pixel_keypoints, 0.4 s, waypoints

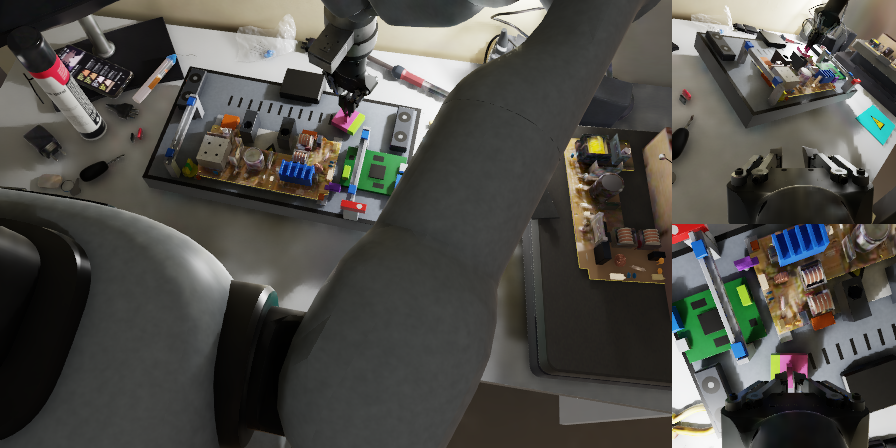R 22 -203 931, -1 39 92, -84 -49 21, 7. L -414 -26 812, 80 -3 60, 54 46 -70, 25. Camera 865, 0 -40 -92

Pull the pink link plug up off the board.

R514273504517341505508333503 L211388508298416521291383510
